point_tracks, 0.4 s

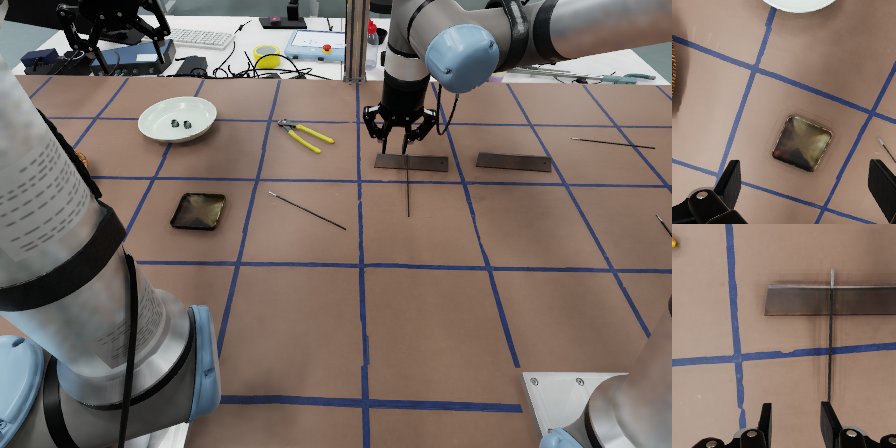R 118 -157 749, 0 55 83, 100 7 -5, 37. L -349 -273 640, 2 65 76, 94 -27 21, 88. Camera 591, 1 -65 -76
0: (402.9, 97.8, 0.649)
1: (380.0, 146.3, 0.751)
2: (408.2, 148.0, 0.748)
10: (101.2, -10.9, 0.550)
11: (167.8, 61.9, 0.652)
12: (102.6, 73.1, 0.629)

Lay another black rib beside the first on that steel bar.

0: (403.0, 97.9, 0.649)
1: (380.3, 146.5, 0.751)
2: (408.0, 148.1, 0.748)
10: (32.6, 62.8, 0.625)
11: (100.9, 114.6, 0.735)
12: (39.9, 132.5, 0.696)
